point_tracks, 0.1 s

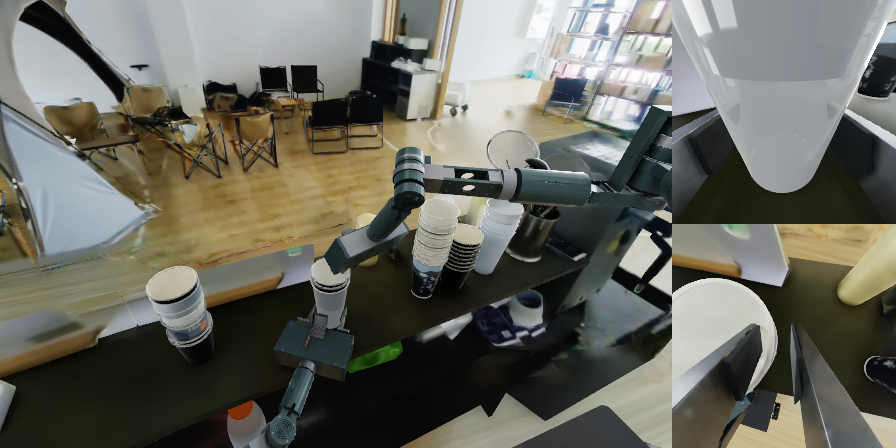R 26 91 718, -30 47 83, 82 -31 47, 22. L -14 211 775, 28 -49 83, 96 17 -22, 62. Base. Head -20 35. Camera 654, 1 -82 -58
0: (368.0, 241.9, 0.618)
1: (339.9, 268.2, 0.708)
2: (355.1, 261.1, 0.728)
10: (313.8, 351.7, 0.676)
11: (346.7, 315.0, 0.766)
12: (314.2, 307.3, 0.784)
base: (0.000, 0.000, 0.000)
head: (-0.352, 0.617)

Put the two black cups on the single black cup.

0: (366.7, 240.0, 0.618)
1: (339.3, 266.0, 0.709)
2: (353.3, 259.6, 0.727)
10: (313.7, 351.7, 0.676)
11: (346.1, 314.9, 0.766)
12: (314.7, 307.4, 0.784)
